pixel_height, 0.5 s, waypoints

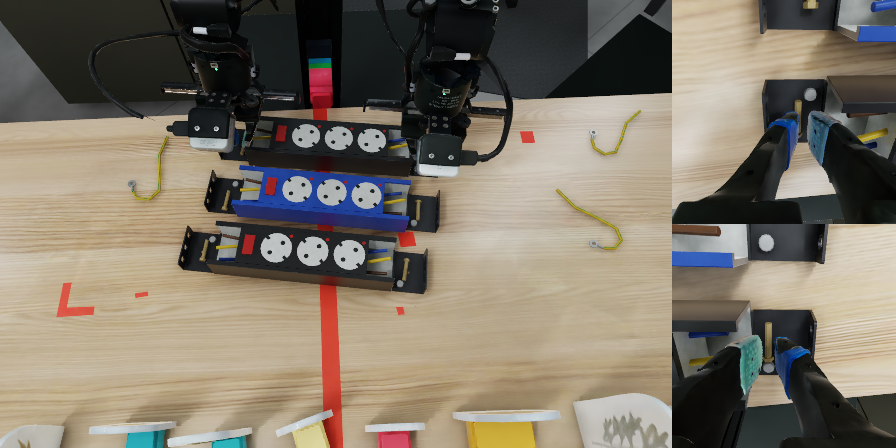R -131 524 356, -1 98 -18, -100 1 8, 7. L 112 524 336, -1 100 -9, -100 0 9, 7. Camera 543, 0 91 41, 100 0 0

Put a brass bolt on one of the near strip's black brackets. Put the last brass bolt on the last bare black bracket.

R217126056496498500522 L443137055494498502521
